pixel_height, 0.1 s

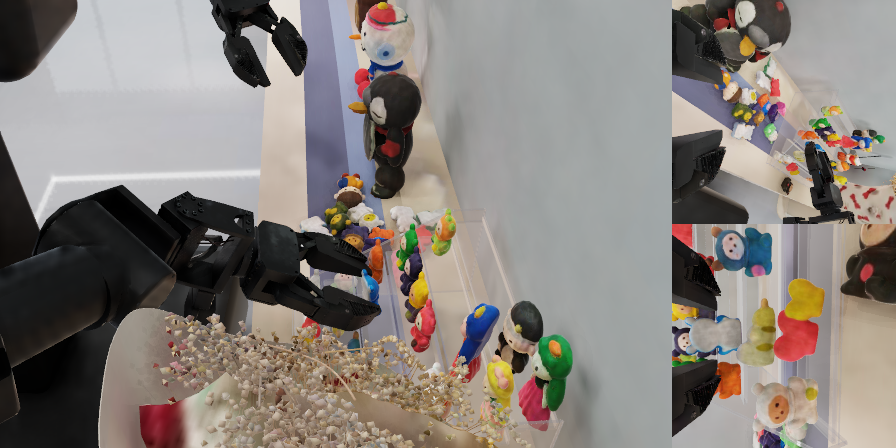R 44 588 546, 87 48 12, -13 -2 99, 51. L -84 495 916, 49 56 -67, -81 0 -59, 48. Camera 681, 0 66 75, 100 0 0

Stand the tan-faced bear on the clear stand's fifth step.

R361285105500500500501 L281076186500500500501
